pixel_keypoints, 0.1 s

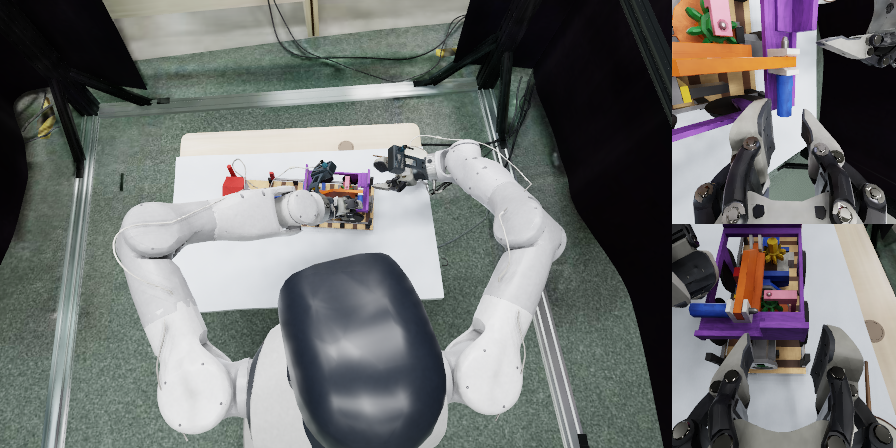R 111 -131 1201, -91 10 41, 5 -94 34, 55. L 56 -49 1168, 65 -8 76, 73 -21 -65, 24. Camera 1235, 0 -34 -94

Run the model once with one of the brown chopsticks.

R594417491551443499552411496 L491489494529479492514483497
